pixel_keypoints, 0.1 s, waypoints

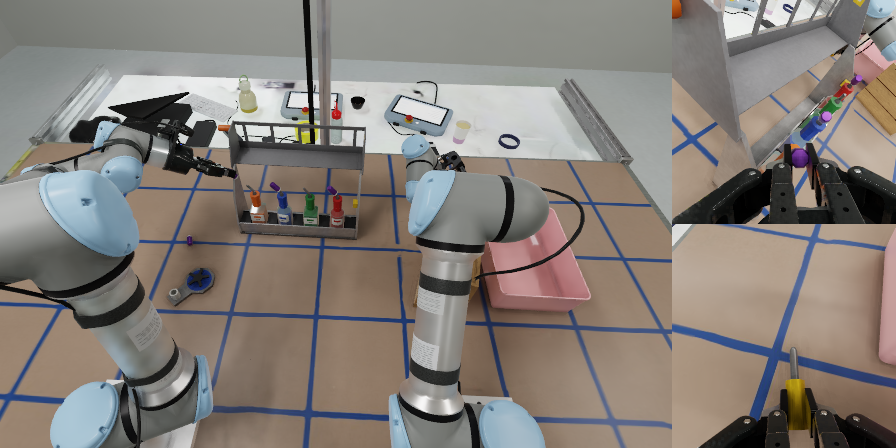R 394 -93 1242, 54 41 73, 25 76 -61, 18. L -303 -147 1017, 77 18 61, 53 34 -78, 16. Camera 949, 1 -63 -78

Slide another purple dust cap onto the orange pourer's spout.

R600435500610458496613463505 L358412509401431514399429502
